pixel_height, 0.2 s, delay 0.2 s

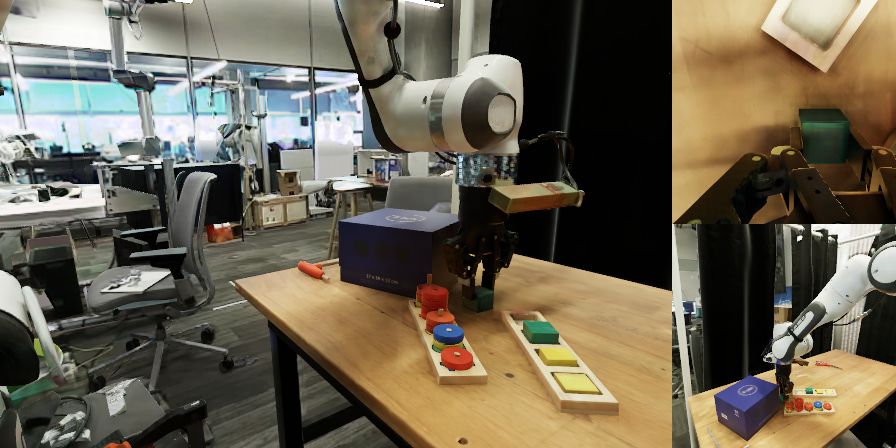R 220 239 604, 0 100 0, -90 0 -43, 33. Camera 269, -1 20 98, 100 3 0

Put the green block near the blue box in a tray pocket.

R502273072500536500467
